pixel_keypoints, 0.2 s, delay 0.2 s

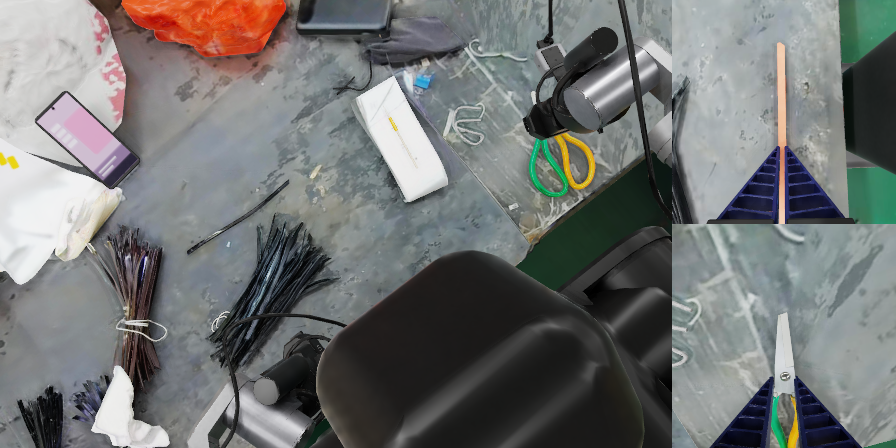R 352 -162 1174, -6 0 100, 94 -33 6, 22. L 2 214 1136, 38 -12 92, 59 80 -14, 7. Camera 1173, 0 -17 -99

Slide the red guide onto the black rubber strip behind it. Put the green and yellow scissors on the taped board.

R736341506703361506713355505 L470733500505706500497689500
